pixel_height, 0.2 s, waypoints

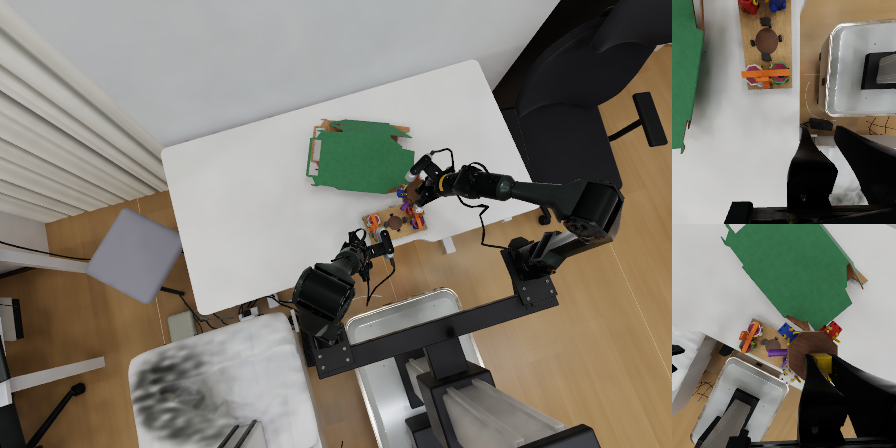R 257 1039 326, -26 94 22, 69 2 72, 19. L 81 1104 135, 15 98 12, 29 7 -95, 33. Camera 1255, 0 98 21, 100 0 0

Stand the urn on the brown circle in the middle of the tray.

R422188216500501499481 L357257134506506501501
